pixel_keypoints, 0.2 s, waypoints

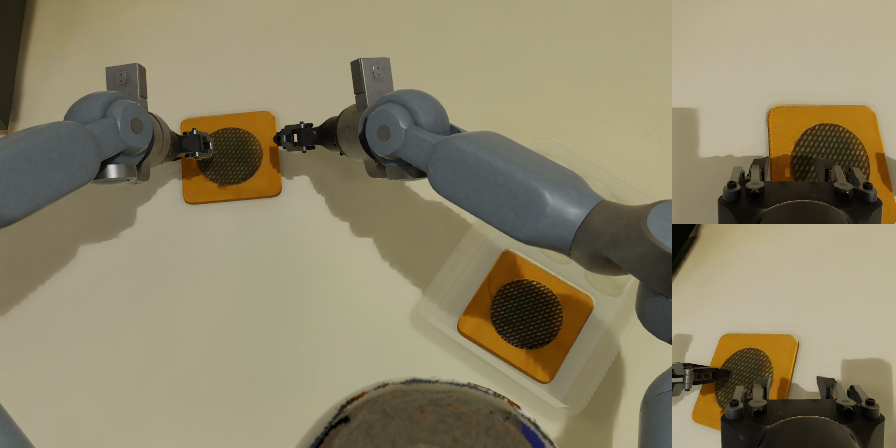R -64 -127 1242, -51 -5 86, 86 -13 50, 51. L -211 -105 1262, 18 1 98, 98 -11 -18, 52. Camera 1128, 0 -40 -91

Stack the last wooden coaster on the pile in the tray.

R498367500 L340383500391391501348400500
